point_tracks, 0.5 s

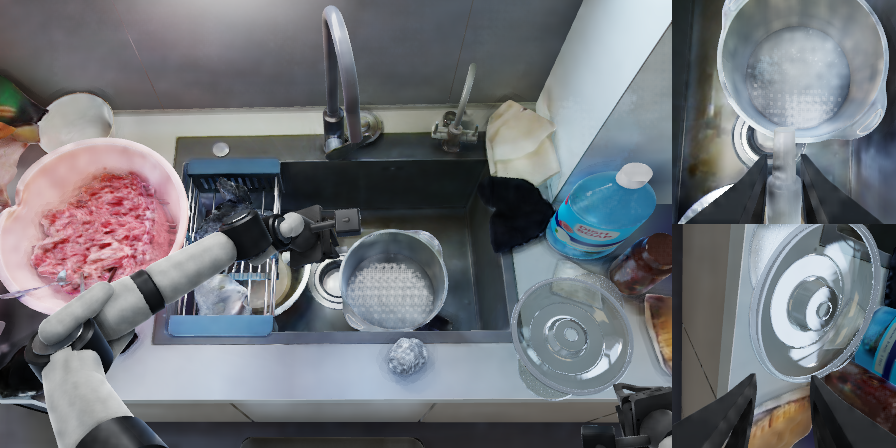R 435 265 928, -10 -18 98, -19 -96 -20, 33. L -5 48 1119, 54 31 78, 5 92 -40, 20. Camera 1287, -2 -41 -91
0: (673.3, 440.1, 0.811)
1: (624.3, 414.3, 0.933)
2: (620.9, 382.5, 0.923)
10: (294.2, 230.5, 1.025)
11: (333.7, 260.6, 1.111)
12: (332.5, 240.1, 1.127)

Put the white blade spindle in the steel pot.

0: (673.2, 439.9, 0.811)
1: (624.2, 414.5, 0.934)
2: (620.8, 382.0, 0.923)
10: (362.8, 247.3, 1.055)
11: (403.4, 264.6, 1.138)
12: (401.2, 254.7, 1.146)
